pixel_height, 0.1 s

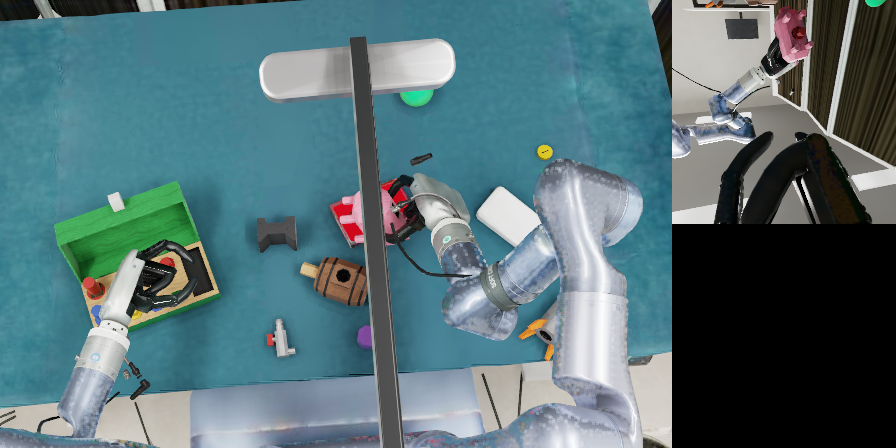R 80 1203 463, -78 62 2, 14 15 98, 60, tips -12 87 128, -24 136 147, -25 78 85, -39 80 71, -56 81 63. L -205 1156 365, 94 -18 29, -29 0 96, 20, tips 30 94 118, 54 116 139, 40 78 77, 54 79 64, 69 81 54. Camera 1331, 0 94 35, 100 0 0

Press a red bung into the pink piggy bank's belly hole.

R405213126501506492454t500500500i500500500 L194270174500500500508t500500499i500499500m500500500
